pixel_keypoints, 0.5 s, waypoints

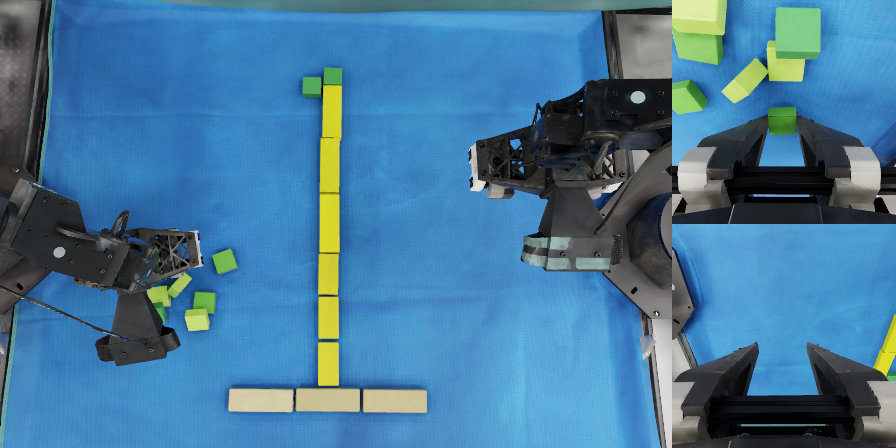R 215 -44 670, -1 23 97, -100 -1 -1, 47. L -247 42 783, -7 4 100, -99 15 -8, 26. Camera 801, 2 -23 -97

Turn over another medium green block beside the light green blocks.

R724391501714446501653445500 L297550503310549503334543502
